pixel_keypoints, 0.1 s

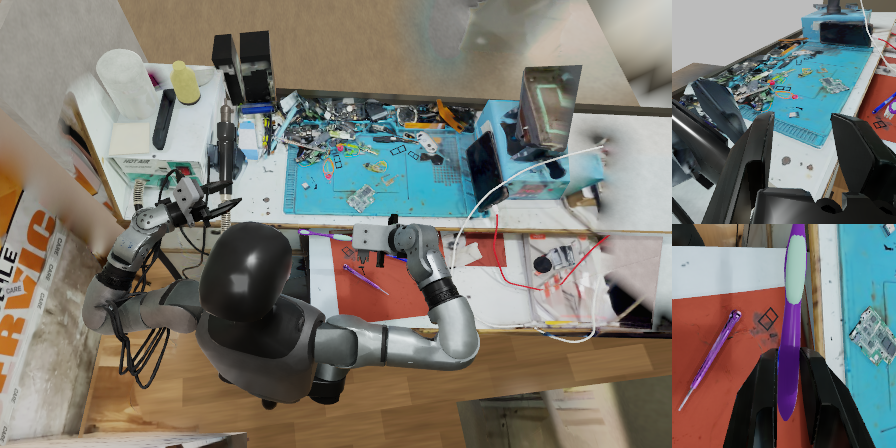R 69 37 950, -50 5 87, 10 -99 12, 12. L -213 -65 905, 85 -39 36, 48 84 -25, 37. Camera 1021, 0 -33 -94

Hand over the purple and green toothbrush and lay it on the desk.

R553517498520527499520514498 L355479513416468509408437507
